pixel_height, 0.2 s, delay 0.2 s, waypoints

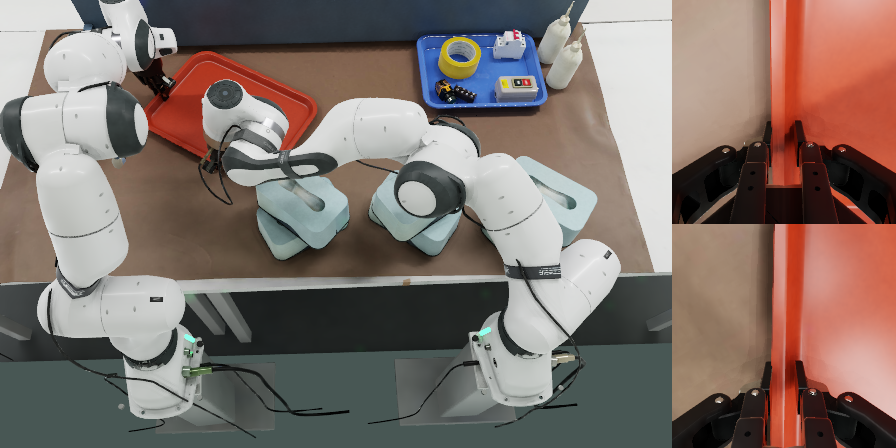R -297 1158 727, -24 96 14, 48 -1 88, 20. L -482 1160 950, -1 100 2, 87 2 -49, 21. Camera 1175, 0 90 43, 100 0 0

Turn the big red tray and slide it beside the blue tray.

R253157030499495499480 L181099012498485500479
